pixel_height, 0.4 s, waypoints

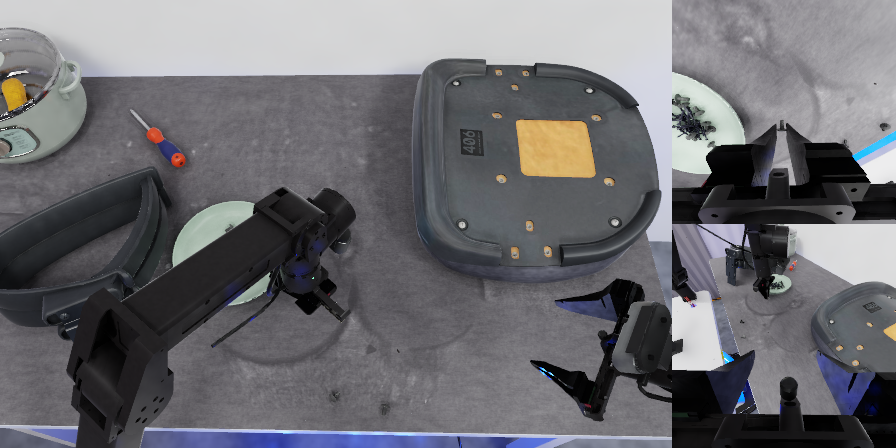R 261 667 213, -70 57 43, 52 -1 86, 87. L -67 796 315, -1 100 -1, 71 0 -70, 13. Camera 850, -2 87 49, 100 2 0

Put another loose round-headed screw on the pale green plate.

R553334183500500500501 L249254056501503499487
